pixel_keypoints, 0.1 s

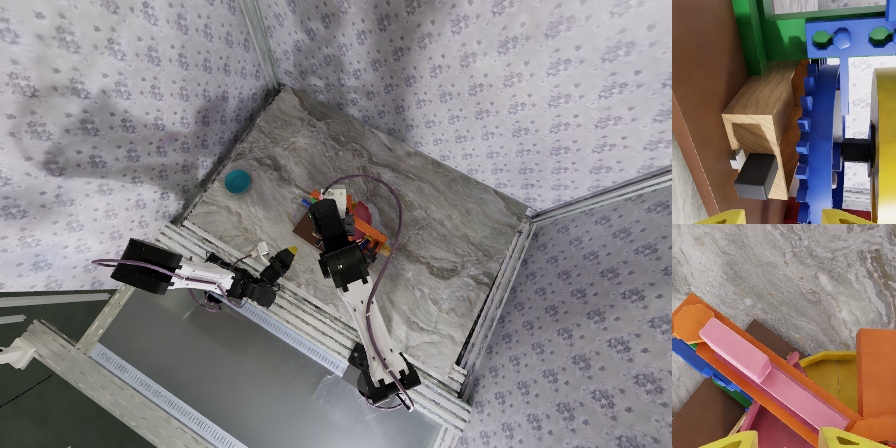R -8 -36 702, -4 -49 87, 100 -4 3, 19. L -143 91 866, 62 -67 40, 22 -34 -91, 24. Camera 942, 0 -23 -97

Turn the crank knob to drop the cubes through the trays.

R503499515495466510506465509 L433580500459539506458541495
